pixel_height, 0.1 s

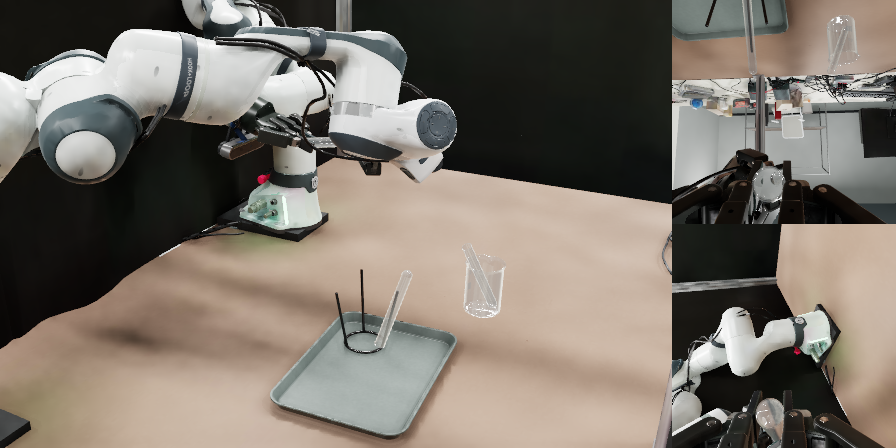R 44 381 1329, -28 33 90, 0 94 -35, 20. L -50 401 1379, 83 31 -47, 50 -2 87, 21. Camera 767, 0 38 92, 100 0 0

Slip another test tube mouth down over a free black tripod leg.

R361142386499500499480 L309145365500501501484
